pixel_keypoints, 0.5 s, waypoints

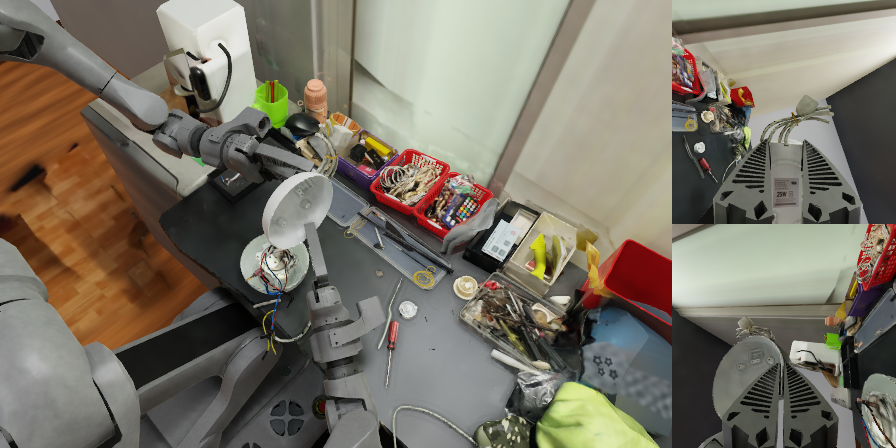R -48 13 871, -23 -94 23, -4 25 97, 4. L -45 -88 836, 86 31 -40, -26 -41 -87, 57. Camera 955, 1 -56 -83

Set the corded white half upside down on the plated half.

R489602499475505484475513513 L423404502469414507480441496
